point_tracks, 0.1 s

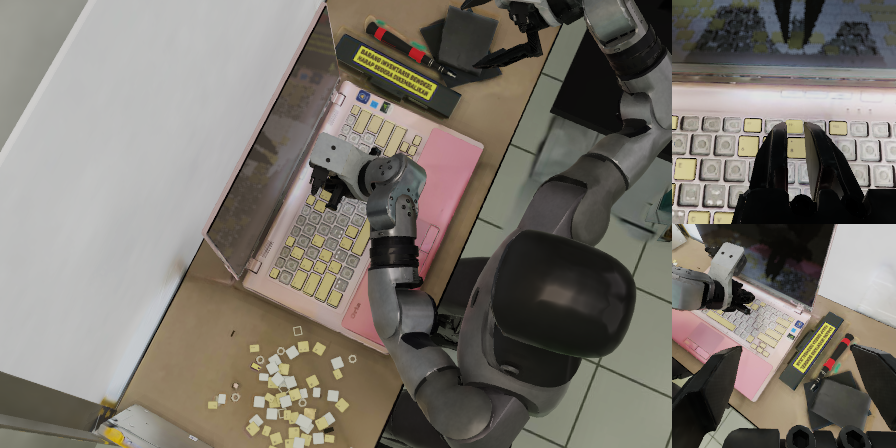R 181 -248 1264, -79 29 55, -14 -95 29, 81. L -17 -66 1412, -59 -5 80, 41 -88 24, 12. Camera 1389, 0 -25 -97
0: (558.9, -4.0, 1.198)
1: (482.1, 68.9, 1.249)
2: (468.0, 0.0, 1.279)
10: (375.6, 180.3, 1.315)
11: (328.8, 169.4, 1.416)
12: (319.7, 188.3, 1.408)

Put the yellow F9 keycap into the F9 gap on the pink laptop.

0: (558.8, -4.0, 1.198)
1: (482.0, 69.0, 1.249)
2: (467.9, 0.0, 1.278)
10: (375.3, 181.1, 1.318)
11: (327.7, 171.4, 1.417)
12: (320.2, 186.9, 1.411)
